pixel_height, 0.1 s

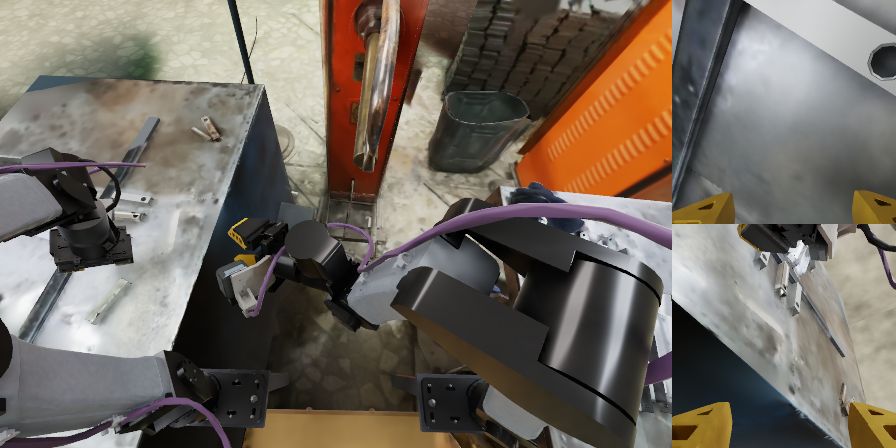R -174 450 185, -92 21 34, 0 -84 54, 48. L -446 497 175, -48 88 -8, 81 47 35, 46. Camera 539, -1 89 45, 100 1 0

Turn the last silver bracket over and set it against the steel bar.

R238247090500500500501 L091265062490523487501
